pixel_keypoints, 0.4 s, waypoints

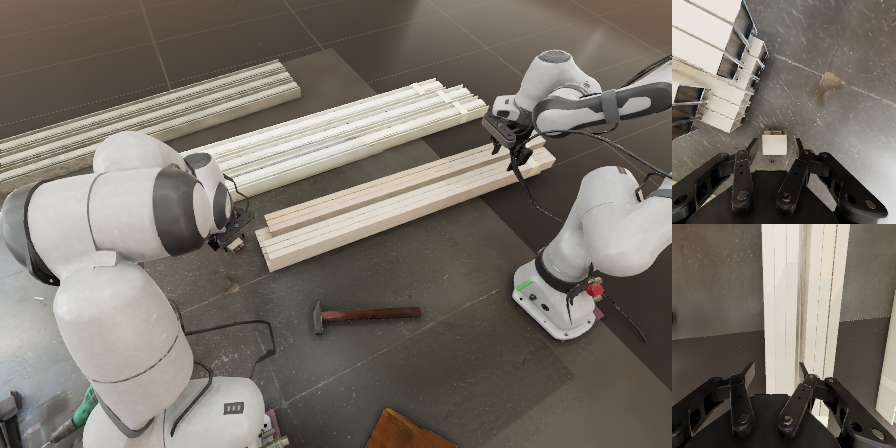R 524 -199 1154, 2 56 83, -38 -76 53, 73. L -311 54 1105, 0 57 82, -67 61 -42, 63. Camera 979, 0 -56 -83

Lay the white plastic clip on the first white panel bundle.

R680362500675423498655390502 L390495519390540520408517516
